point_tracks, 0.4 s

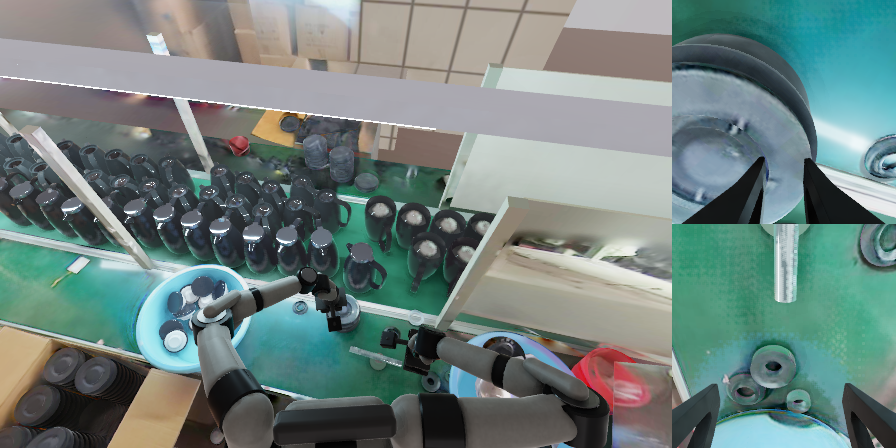R 235 401 976, 2 61 79, 28 -76 59, 69. L -17 296 1134, 1 61 79, -99 12 -8, 20. Camera 1173, -1 -62 -79
0: (422.0, 345.2, 0.882)
1: (412.3, 373.4, 0.950)
2: (416.4, 343.6, 1.002)
10: (330.3, 293.9, 1.039)
11: (325.4, 310.1, 1.132)
12: (336.9, 308.4, 1.136)

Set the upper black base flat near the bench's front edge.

0: (422.0, 345.2, 0.882)
1: (412.3, 373.5, 0.950)
2: (416.5, 343.4, 1.003)
10: (330.3, 292.2, 1.027)
11: (328.3, 308.2, 1.121)
12: (334.1, 307.3, 1.123)
